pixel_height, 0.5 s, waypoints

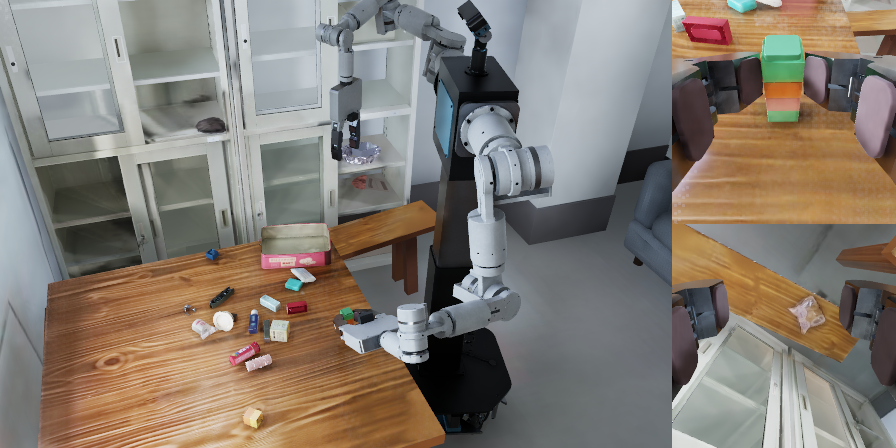R 38 1136 2166, 0 100 1, -62 1 -79, 101. L 37 1306 1405, -35 48 81, 92 2 39, 36. Base. Camera 1367, 0 56 83, 100 0 0

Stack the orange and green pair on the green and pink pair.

R346151231500500500500 L348318061500500500539 B500500500
